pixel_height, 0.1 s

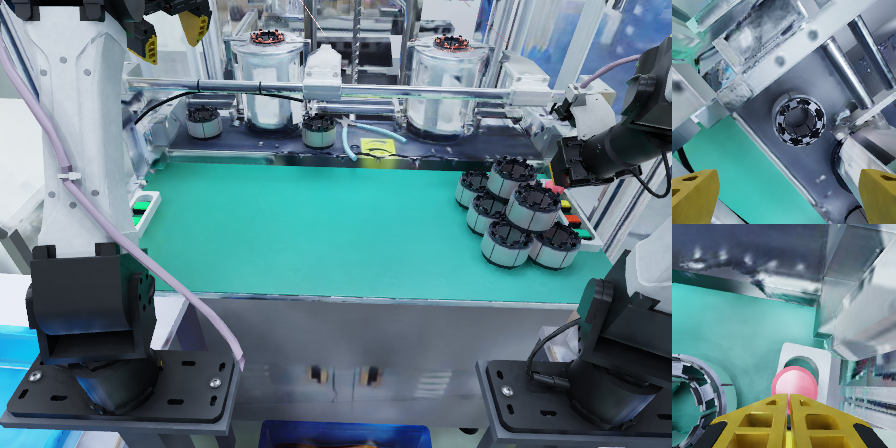R 357 344 537, -3 75 66, 99 -7 14, 0. L -255 213 680, -9 97 22, 61 -12 79, 71. Camera 376, 1 64 77, 100 -2 0

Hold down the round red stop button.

R563173033501499501500 L176057141499484498499
